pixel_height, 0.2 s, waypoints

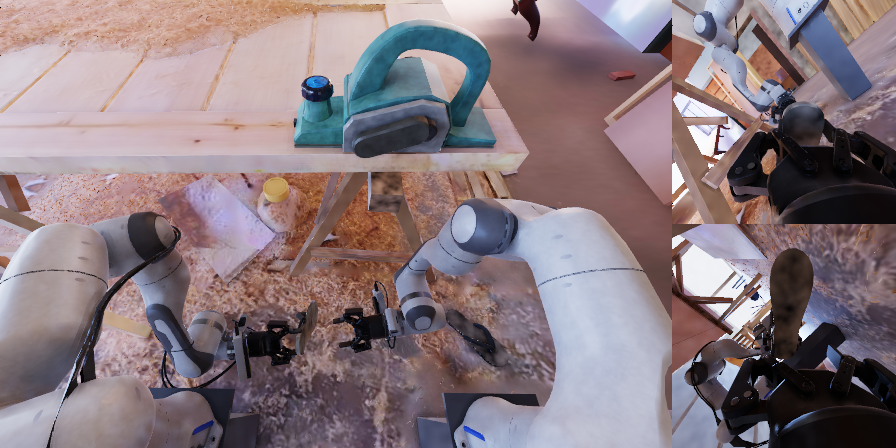R -8 938 185, -97 20 -12, 23 71 -67, 88. L -117 907 156, 100 -5 4, 6 68 -73, 68. Camera 1151, -1 84 55, 100 1 0

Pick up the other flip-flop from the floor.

R348342208493485497500 L287347250490514503460
